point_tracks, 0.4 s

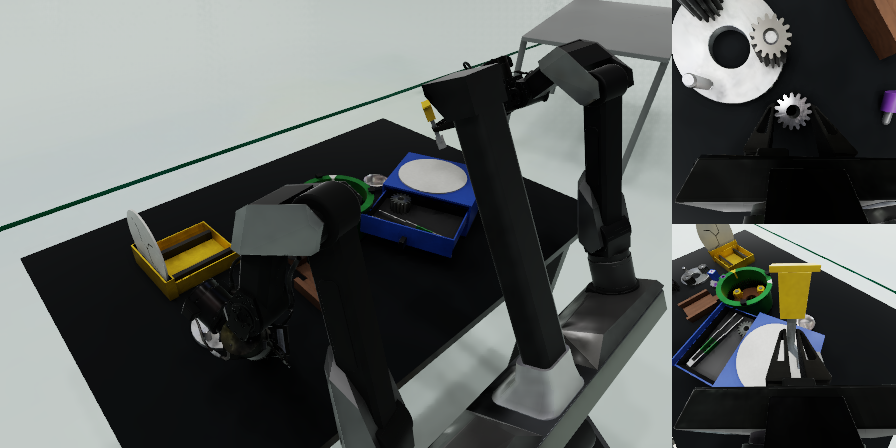R 247 -236 1144, -90 31 29, 6 -58 81, 10. L -131 220 844, 1 33 94, 100 -6 1, 42. Camera 694, 0 -81 -59
0: (486.4, 108.3, 1.109)
1: (438.0, 129.8, 1.131)
2: (436.5, 124.7, 1.156)
10: (251.2, 339.5, 0.731)
11: (280.5, 345.3, 0.844)
12: (246.2, 347.3, 0.844)

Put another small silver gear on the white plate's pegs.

0: (486.4, 108.3, 1.109)
1: (437.8, 128.9, 1.136)
2: (436.8, 125.5, 1.152)
10: (228.1, 311.7, 0.706)
11: (247.8, 320.8, 0.820)
12: (236.3, 321.2, 0.819)
